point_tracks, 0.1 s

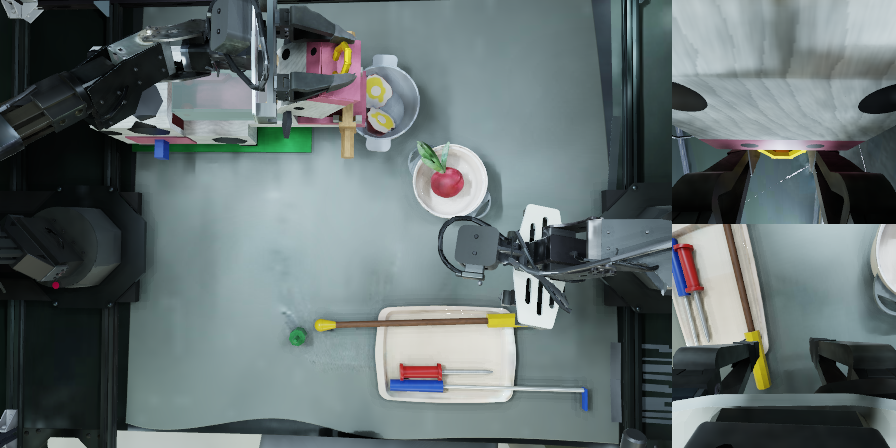R 242 77 723, -14 24 96, 18 -95 27, 42. L 12 -194 597, 100 1 4, 1 -100 5, 39. Camera 859, -5 -3 -100
0: (553.4, 264.3, 0.608)
1: (504.9, 299.9, 0.715)
2: (508.9, 257.4, 0.731)
10: (243.2, 55.0, 0.592)
11: (346.8, 32.8, 0.598)
12: (346.3, 82.7, 0.595)

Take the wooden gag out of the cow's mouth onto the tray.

0: (545.2, 236.3, 0.605)
1: (490.3, 282.7, 0.703)
2: (496.0, 241.5, 0.726)
10: (243.0, 55.0, 0.592)
11: (346.6, 35.3, 0.598)
12: (346.1, 80.0, 0.595)
